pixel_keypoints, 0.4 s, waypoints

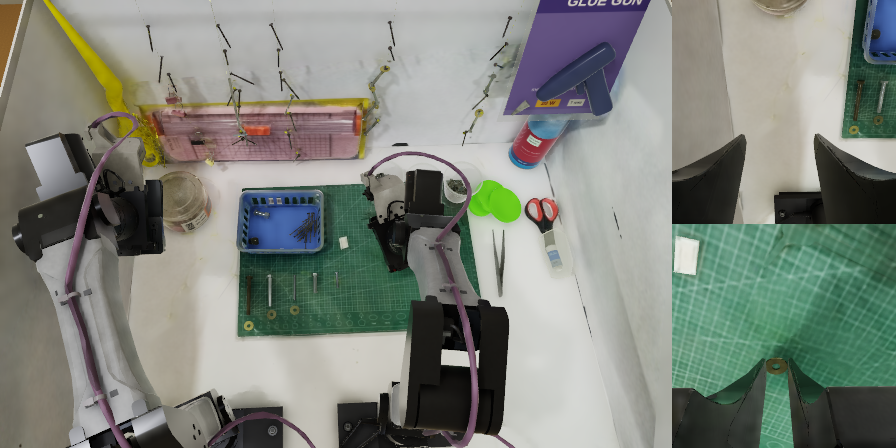R 101 61 944, -24 4 97, 90 -37 24, 16. L -288 23 763, -2 -6 100, 100 -4 2, 51. Camera 920, 1 -40 -92

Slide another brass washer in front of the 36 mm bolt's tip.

R513601451492589461507581457 L275536500333521500285524500
